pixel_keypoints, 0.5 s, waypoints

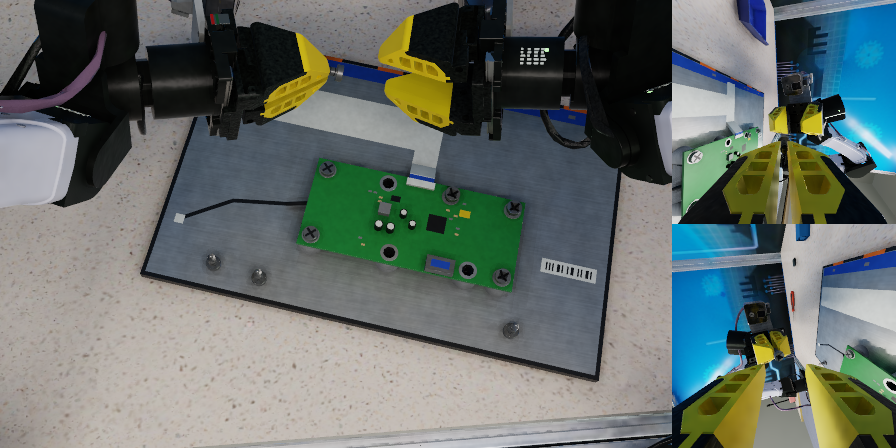R 50 -126 655, -97 -6 23, 17 48 86, 40. L -18 -125 649, 96 -12 26, 20 -36 -91, 6. Camera 711, 2 -37 -93

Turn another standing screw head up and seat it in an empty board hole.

R691282516547220468541289482 L342291511489240487489262479
